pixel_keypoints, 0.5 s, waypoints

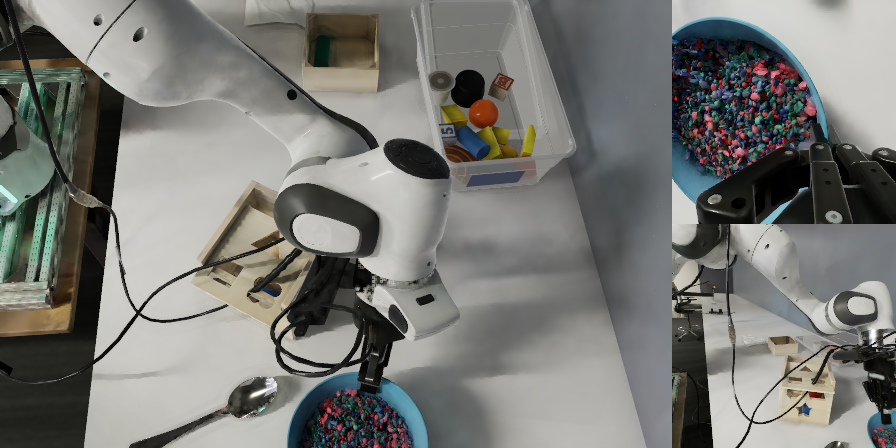R 45 208 816, -10 80 60, 24 -56 79, 4. Camera 884, 0 -46 -89

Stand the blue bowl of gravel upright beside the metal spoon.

R550655509533769497541727520
